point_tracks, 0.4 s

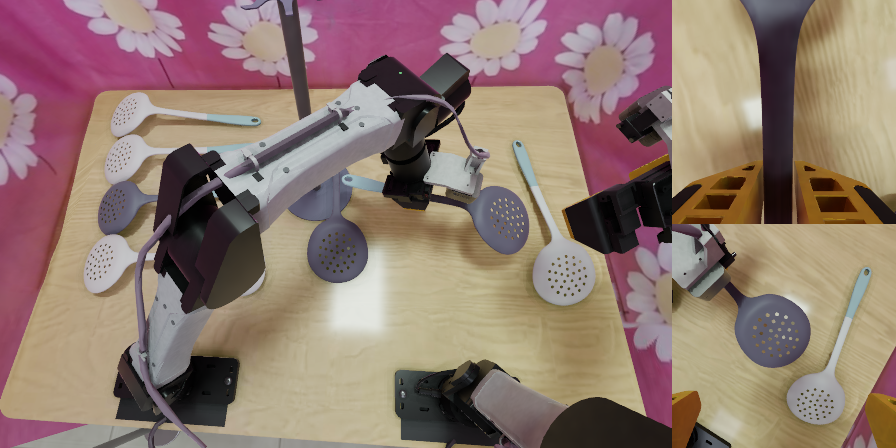R 309 -33 383, -20 -7 98, 89 -43 15, 94. L 145 -48 574, 38 43 82, -32 89 -32, 15. Camera 614, -3 -34 -94
0: (759.0, 193.0, 0.266)
1: (569.0, 216.4, 0.375)
2: (646.3, 174.4, 0.392)
10: (406.5, 153.2, 0.475)
11: (418.7, 204.8, 0.568)
12: (423.5, 187.2, 0.579)

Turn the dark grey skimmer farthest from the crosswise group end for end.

0: (759.0, 193.0, 0.266)
1: (568.9, 216.3, 0.375)
2: (646.1, 174.3, 0.392)
10: (408.7, 160.3, 0.453)
11: (424.8, 202.2, 0.552)
12: (421.7, 186.2, 0.563)
